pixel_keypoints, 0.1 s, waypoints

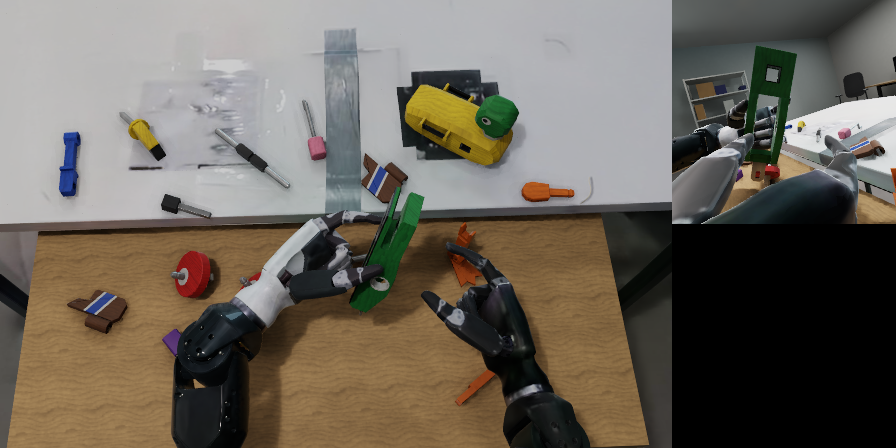R 125 61 870, -86 -52 -2, 40 -69 60, 69, tips 1 88 174, 1 174 186, -13 98 116, -31 103 119, -51 105 116. L 46 27 839, 84 -23 -49, 7 -85 52, 54, tips 36 82 177, 37 151 185, 37 94 119, 53 96 115, 70 102 111. Camera 905, 0 -42 -91

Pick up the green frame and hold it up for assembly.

R665670512571635507591559508t500500500i500501500 L461562498542511477541545504t500500500
